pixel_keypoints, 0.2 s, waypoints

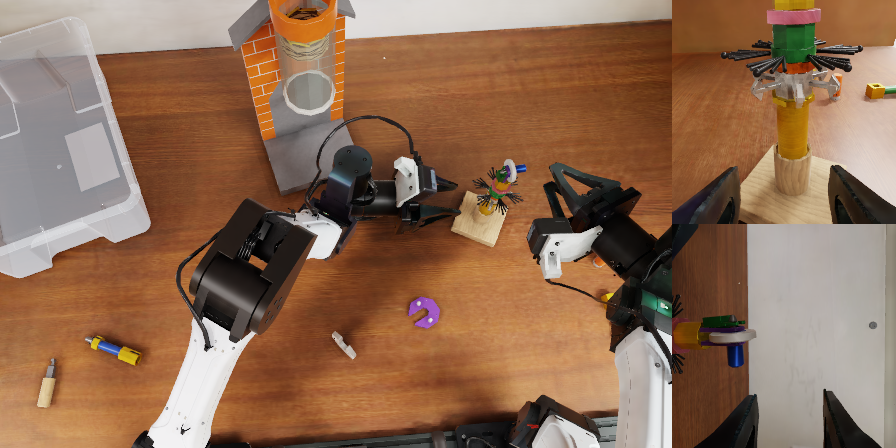R 287 -56 725, -47 -70 54, -3 -60 -80, 31. L 185 -39 893, 100 1 9, 2 93 -37, 43. Camera 893, 0 -37 -93

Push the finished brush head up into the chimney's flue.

R788535500713456502726414497 L545464498620497494618439496
